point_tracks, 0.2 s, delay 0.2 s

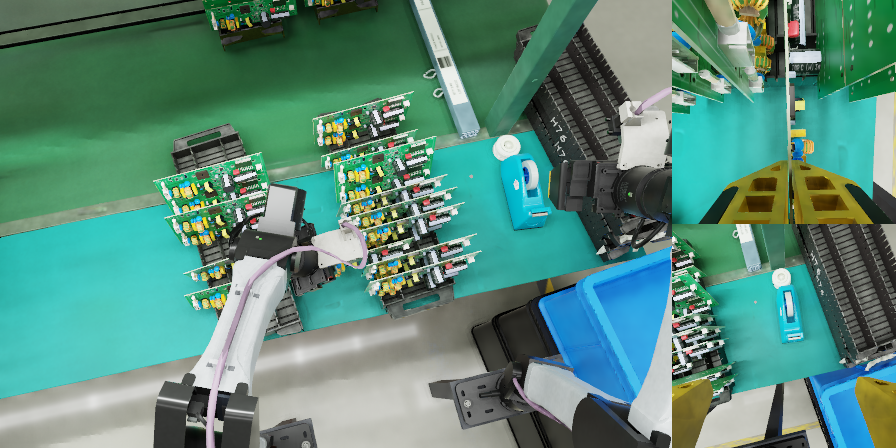R 355 -56 680, -1 -18 98, 100 -1 1, 94. L -13 67 875, 45 13 88, 30 91 -29, 2. Camera 939, 0 -31 -95
0: (655.1, 193.7, 0.562)
1: (556.9, 183.0, 0.680)
2: (641.5, 182.6, 0.681)
10: (292.3, 257.7, 0.769)
11: (330.5, 268.6, 0.872)
12: (326.8, 256.8, 0.878)

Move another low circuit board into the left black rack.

0: (655.0, 193.6, 0.562)
1: (556.8, 182.9, 0.680)
2: (641.4, 182.6, 0.681)
10: (280.4, 255.6, 0.735)
11: (322.3, 265.4, 0.838)
12: (319.0, 254.1, 0.843)
